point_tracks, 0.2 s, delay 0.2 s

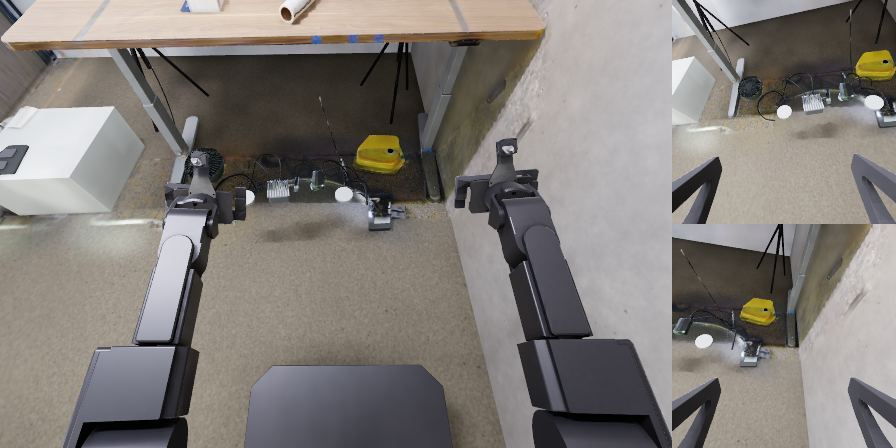R 312 -95 629, 10 -48 87, 99 -8 -15, 99. L -262 -70 644, -14 -43 89, 98 5 17, 99. Base. Camera 444, -1 -50 -87
0: (507.1, 202.8, 0.525)
1: (454.7, 181.5, 0.638)
2: (514.7, 175.8, 0.620)
10: (199.4, 213.9, 0.538)
11: (243.1, 193.4, 0.655)
12: (184.8, 189.7, 0.634)
base: (0.000, 0.000, 0.000)

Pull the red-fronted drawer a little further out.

0: (509.8, 199.8, 0.517)
1: (456.2, 179.0, 0.630)
2: (517.1, 173.1, 0.612)
10: (196.9, 211.0, 0.529)
11: (241.6, 190.7, 0.646)
12: (182.5, 186.9, 0.626)
